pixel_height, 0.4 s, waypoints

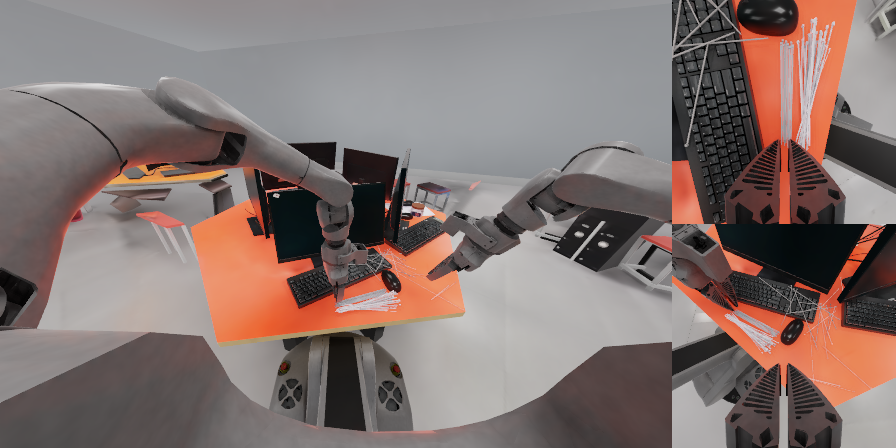R 305 428 425, -30 91 28, 68 0 73, 10. L 13 549 438, 3 100 2, 31 1 -95, 13. Base. Camera 587, 1 50 86, 100 -1 0

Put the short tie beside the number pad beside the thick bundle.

R432276155500500501501 L328289091499498501532 B500500500
